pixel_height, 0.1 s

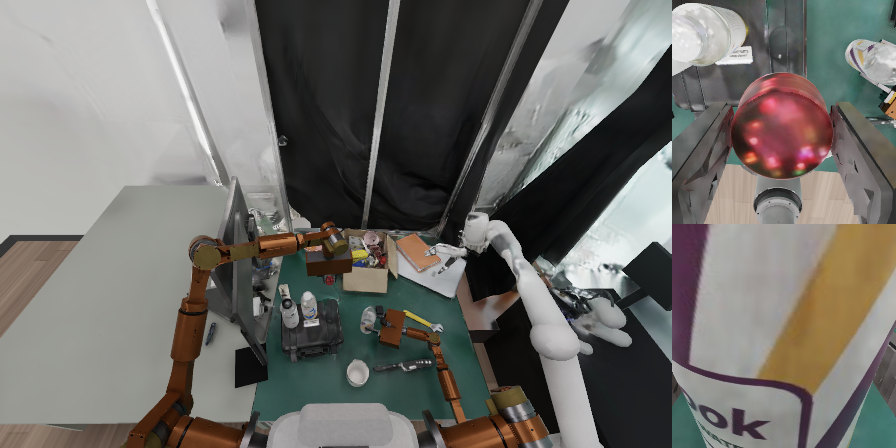R 163 1231 514, -92 21 34, 35 0 94, 58. L -20 885 532, 0 100 -1, 99 0 11, 31. Camera 1329, 0 74 68, 100 0 0

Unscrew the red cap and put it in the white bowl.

R370323094500501500490 L329279443500500500489
